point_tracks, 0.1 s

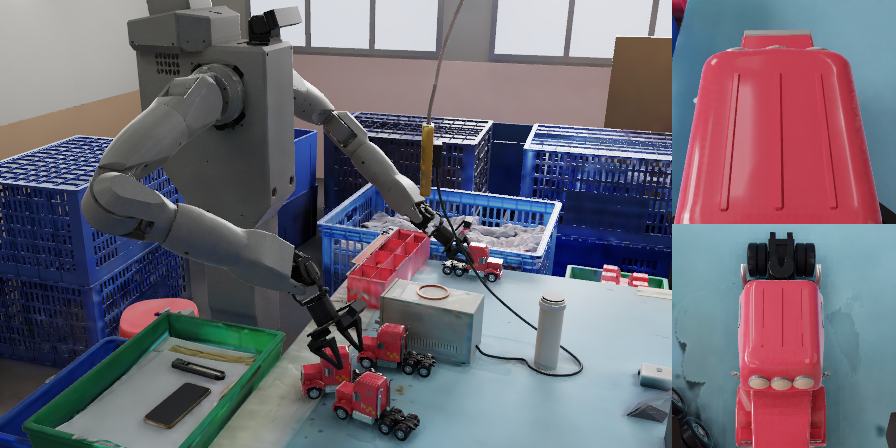R 29 295 1565, 51 86 -3, -54 29 -79, 89. L 448 114 2315, 76 64 -6, -33 32 -89, 61. Camera 962, 0 -94 -34
0: (321.7, 309.5, 1.568)
1: (361.6, 345.3, 1.608)
2: (336.0, 367.0, 1.522)
10: (443.4, 235.0, 2.322)
11: (469.4, 262.9, 2.279)
12: (473.4, 254.1, 2.351)

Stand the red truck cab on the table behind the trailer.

10: (443.5, 235.0, 2.323)
11: (470.3, 261.1, 2.295)
12: (472.6, 255.8, 2.337)
